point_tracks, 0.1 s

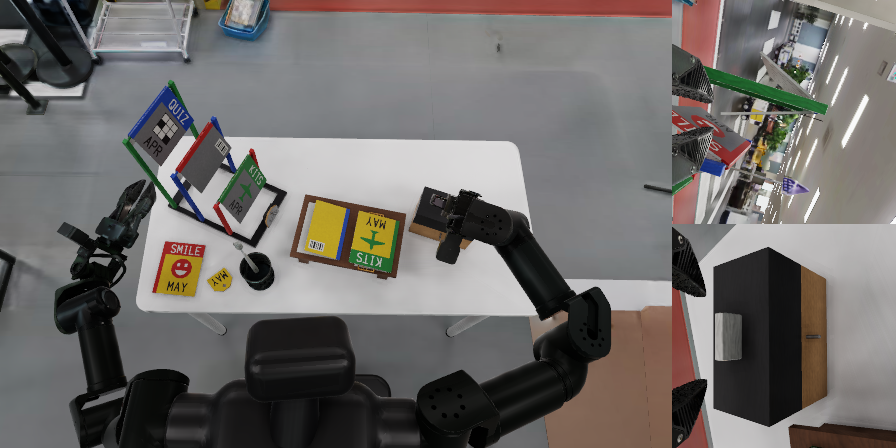R 327 -52 1244, 16 -12 98, -94 -32 11, 74. L -481 -100 1151, 41 -87 27, 86 28 -43, 24. Camera 1315, 2 -37 -93
0: (459.5, 209.0, 1.126)
1: (471.3, 210.4, 1.238)
2: (438.0, 199.7, 1.249)
10: (121.8, 226.0, 1.119)
11: (153.1, 187.0, 1.141)
12: (141.4, 182.9, 1.160)

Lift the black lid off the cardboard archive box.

0: (458.1, 210.9, 1.149)
1: (469.8, 212.5, 1.262)
2: (437.1, 202.0, 1.272)
10: (121.9, 226.0, 1.119)
11: (153.0, 186.9, 1.141)
12: (141.4, 182.9, 1.160)
